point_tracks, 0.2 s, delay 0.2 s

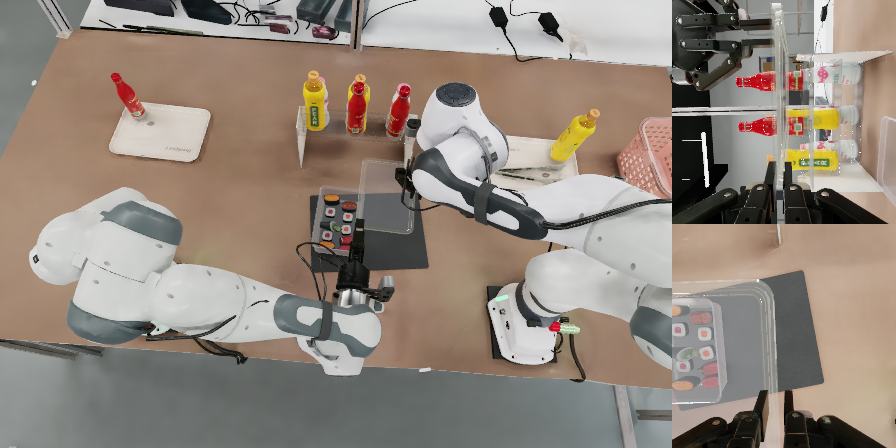R 203 -76 1038, -2 43 90, 99 12 -4, 18. L 58 3 1022, 13 -90 41, -2 41 91, 8. Camera 1181, 2 -41 -91
0: (427.0, 167.1, 0.929)
1: (409.1, 192.7, 1.038)
2: (424.1, 194.5, 1.037)
10: (354.2, 271.0, 0.973)
11: (359.1, 227.3, 1.035)
12: (359.9, 222.7, 1.010)

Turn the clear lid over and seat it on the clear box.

0: (433.5, 161.2, 0.904)
1: (414.7, 187.1, 1.014)
2: (430.1, 188.8, 1.013)
10: (355.3, 271.1, 0.973)
11: (358.4, 226.4, 1.031)
12: (361.8, 223.7, 1.014)
